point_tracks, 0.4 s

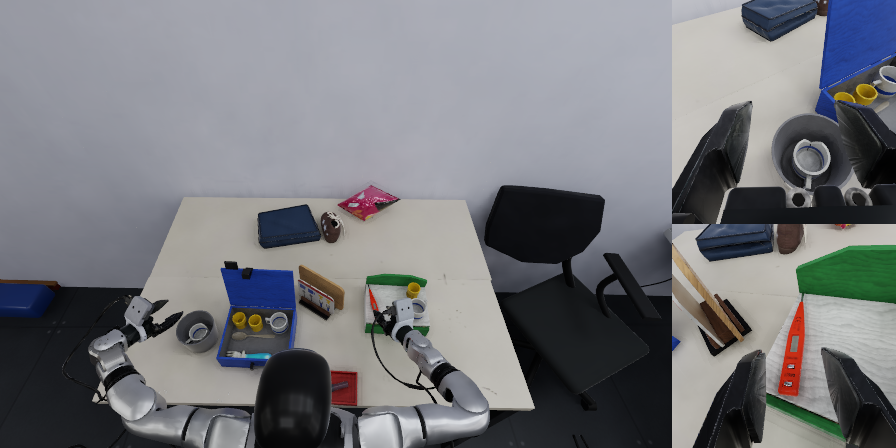R 135 252 977, -42 -35 84, 91 -14 40, 40. L -436 225 893, 48 -35 80, 85 40 -34, 57. Camera 1008, 1 -66 -75
0: (407.2, 337.0, 0.877)
1: (373.5, 313.3, 0.965)
2: (391.3, 308.3, 0.989)
10: (127.2, 336.5, 0.797)
11: (181.8, 315.9, 0.880)
12: (161.8, 301.6, 0.906)

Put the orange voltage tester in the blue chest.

0: (390.4, 313.4, 0.871)
1: (366.8, 306.5, 0.983)
2: (386.6, 303.3, 0.994)
10: (127.2, 336.5, 0.797)
11: (181.7, 315.8, 0.880)
12: (162.0, 301.7, 0.906)
